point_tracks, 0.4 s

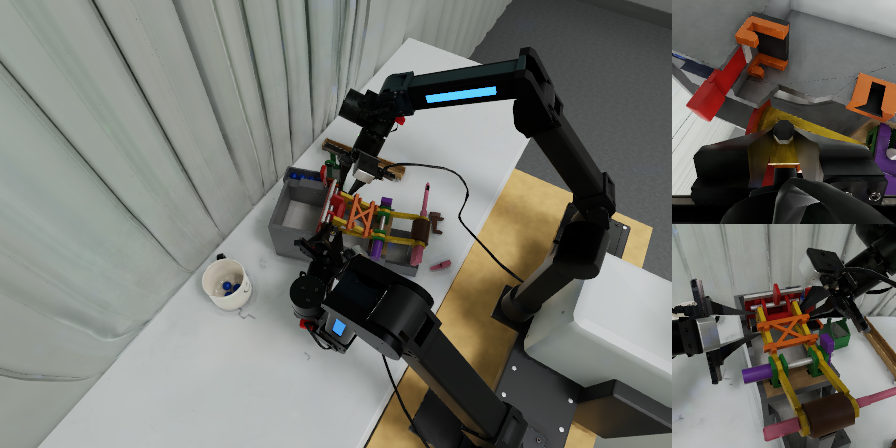R 20 -71 886, -43 86 26, 90 38 22, 20. L -6 16 840, 25 -83 50, -53 -55 -65, 35. Camera 874, -1 -52 -86
0: (369.1, 143.3, 0.855)
1: (336.9, 188.7, 0.882)
2: (352.6, 195.8, 0.891)
10: (317.9, 282.3, 0.780)
11: (326.2, 224.2, 0.822)
12: (340.2, 238.1, 0.858)

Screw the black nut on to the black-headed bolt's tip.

0: (368.8, 142.7, 0.857)
1: (340.8, 190.0, 0.885)
2: (348.8, 193.5, 0.890)
10: (316.2, 288.5, 0.773)
11: (324.7, 229.6, 0.815)
12: (339.0, 243.5, 0.851)
